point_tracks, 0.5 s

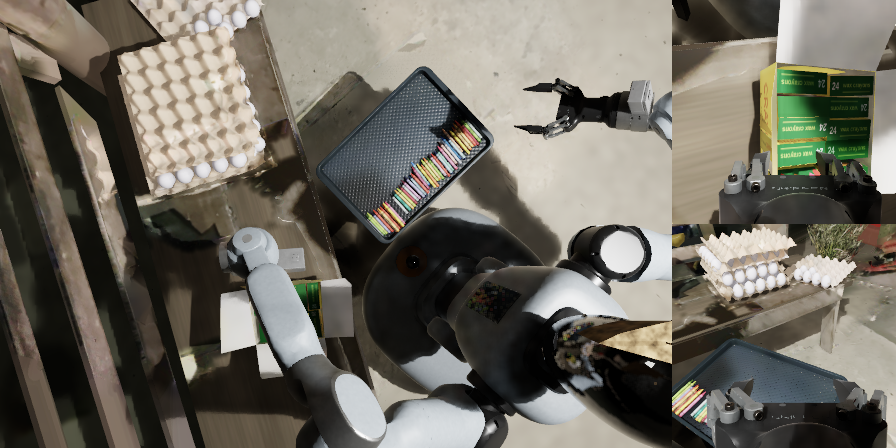R 414 -259 1012, -80 -17 58, 25 -96 7, 85. L -141 166 1113, 5 38 92, 10 92 -38, 51. Camera 1242, 0 -5 -100
0: (580.6, 109.6, 0.942)
1: (515.7, 130.6, 1.008)
2: (526.4, 86.2, 1.015)
10: (269.9, 278.2, 1.002)
11: (279.6, 305.6, 1.100)
12: (278.0, 277.3, 1.127)

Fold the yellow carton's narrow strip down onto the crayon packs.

0: (580.5, 109.8, 0.942)
1: (515.5, 130.8, 1.008)
2: (526.3, 86.1, 1.015)
10: (270.7, 285.8, 1.002)
11: (280.3, 312.7, 1.099)
12: (278.7, 284.7, 1.126)
